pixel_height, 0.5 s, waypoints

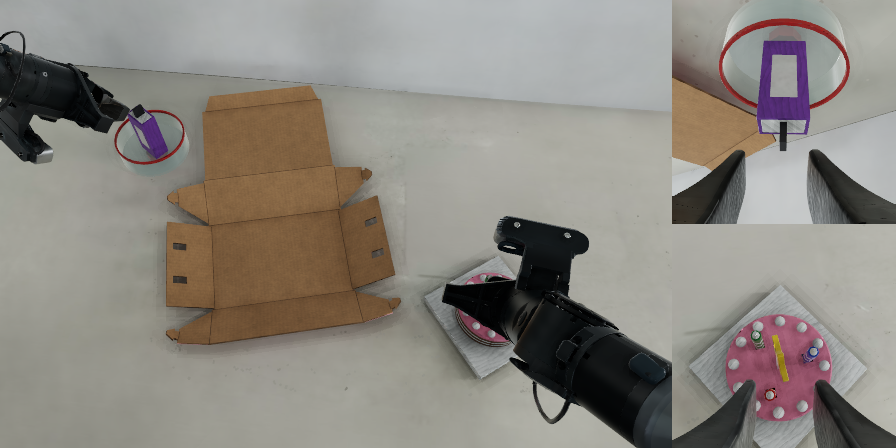R 203 583 248, 16 84 52, 96 -1 -27, 29. L -312 568 530, 42 80 43, -73 1 69, 31. Camera 713, 0 86 51, 100 0 0

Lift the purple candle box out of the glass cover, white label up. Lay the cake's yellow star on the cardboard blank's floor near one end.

R512293119500472500495 L124107127500497500499
